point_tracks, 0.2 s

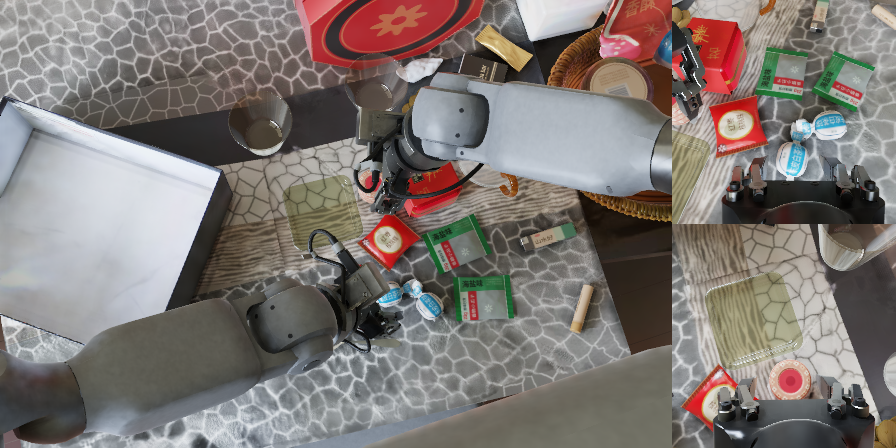R 55 -54 1227, -27 24 93, 4 -97 26, 66. L 75 102 1192, 42 -4 91, 53 82 -21, 57. Camera 1200, 0 -25 -97
0: (400.9, 162.2, 1.115)
1: (372.4, 215.7, 1.216)
2: (374.0, 159.7, 1.238)
10: (354.6, 306.1, 1.083)
11: (403.2, 318.3, 1.184)
12: (373.6, 273.1, 1.200)

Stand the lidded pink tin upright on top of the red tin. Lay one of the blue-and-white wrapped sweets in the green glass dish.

0: (400.5, 160.9, 1.117)
1: (373.1, 202.3, 1.223)
2: (373.9, 170.1, 1.236)
10: (354.6, 306.9, 1.086)
11: (395.9, 307.6, 1.191)
12: (381.0, 284.7, 1.199)
